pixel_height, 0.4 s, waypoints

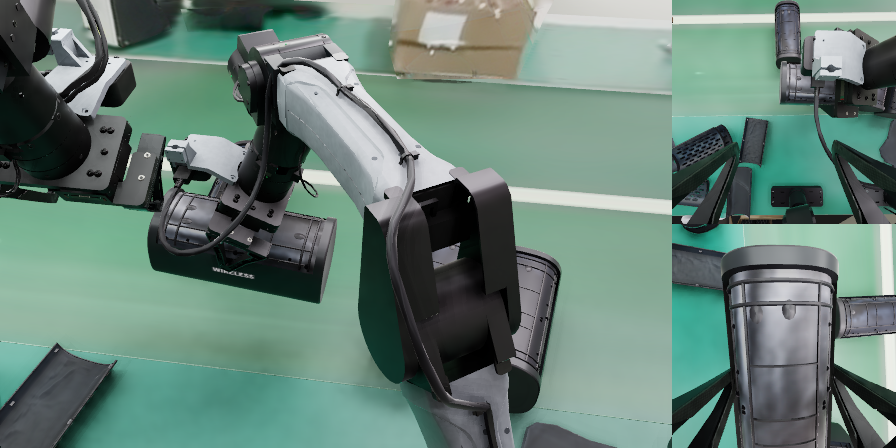R -112 468 543, -39 91 15, 18 -8 98, 96. L -215 340 447, 6 88 47, 99 1 -14, 98. Camera 647, 0 64 76, 100 0 0

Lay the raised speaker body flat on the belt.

R241265115496500495463 L102194307
